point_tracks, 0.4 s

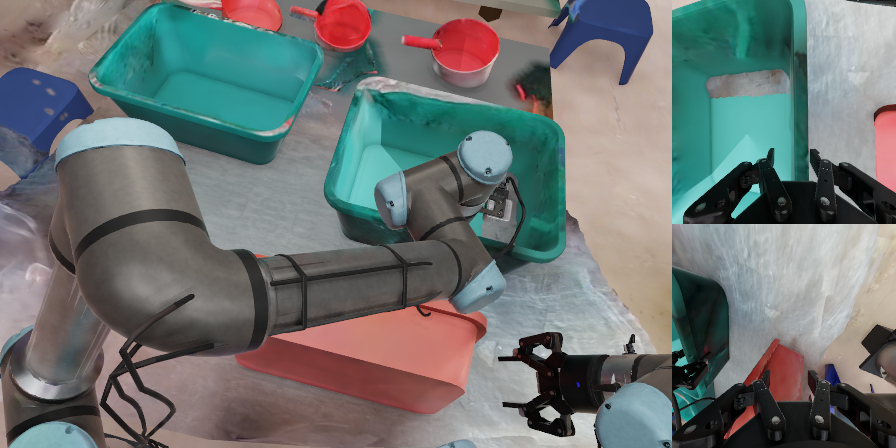R 269 246 779, -51 24 83, 1 96 -27, 63. L 201 18 983, -3 37 93, -27 89 -36, 60. Camera 956, 9 -54 -84
0: (578.5, 383.5, 0.680)
1: (505.7, 354.1, 0.790)
2: (511.3, 409.7, 0.768)
10: (453.1, 208.8, 0.872)
11: (433.9, 251.6, 0.969)
12: (441.9, 215.3, 0.998)

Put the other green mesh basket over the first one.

0: (578.5, 383.3, 0.680)
1: (505.8, 354.3, 0.790)
2: (511.3, 409.5, 0.768)
10: (456.2, 202.9, 0.850)
11: (436.4, 247.4, 0.946)
12: (444.4, 210.2, 0.975)
